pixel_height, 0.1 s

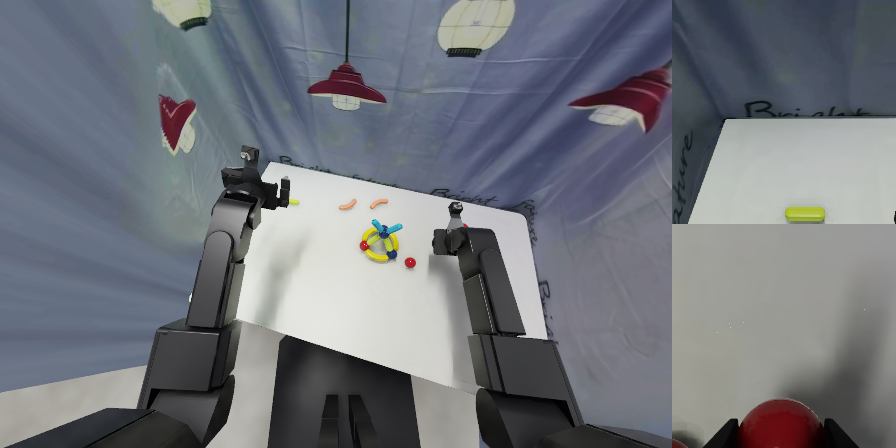R 309 590 267, 4 93 37, 100 0 -9, 34. L -177 405 369, 6 38 92, 98 15 -13, 99. Base. Camera 672, 0 87 50, 100 1 0

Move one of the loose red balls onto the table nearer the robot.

R441244086501500500487 L266176266
